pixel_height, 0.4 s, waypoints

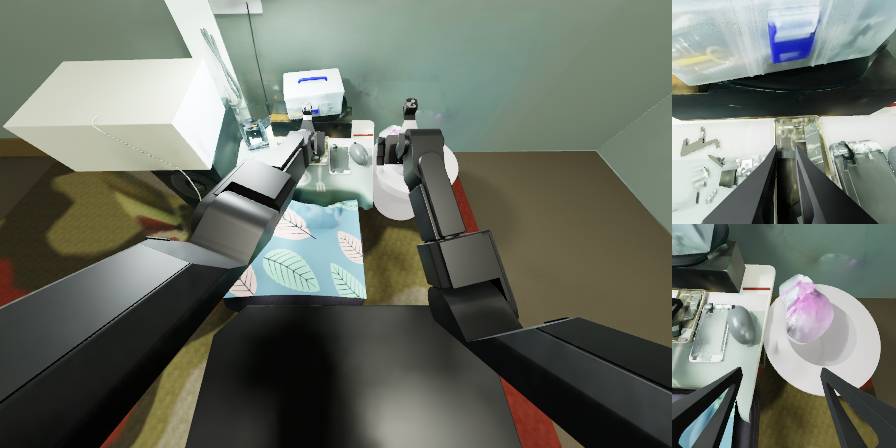R 165 411 458, 0 74 67, 100 -1 0, 87. L -83 491 603, 7 63 77, 100 -2 -8, 21. Base. Camera 514, -1 87 50, 100 1 0

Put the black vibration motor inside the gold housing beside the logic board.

R397154103500500500501 L311141022501499502489 B500500500
